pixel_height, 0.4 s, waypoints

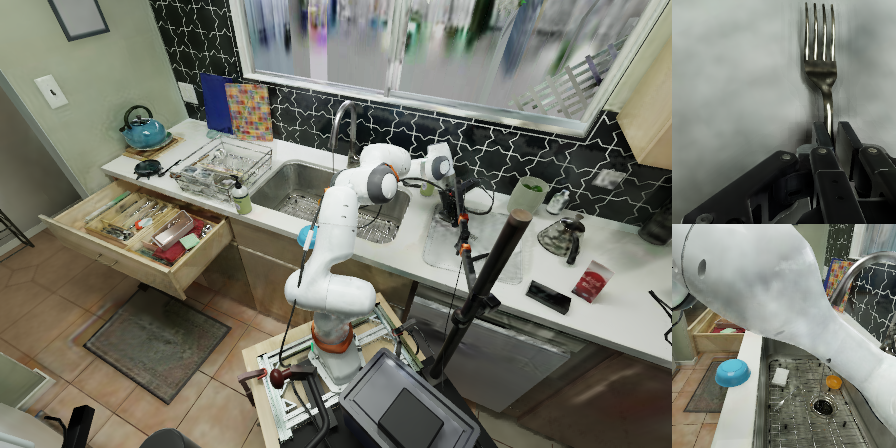R 514 898 936, 33 85 -42, -79 1 -61, 13. Camera 1169, 1 69 72, 100 -1 0

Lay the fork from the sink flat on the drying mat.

R456224273499500501487
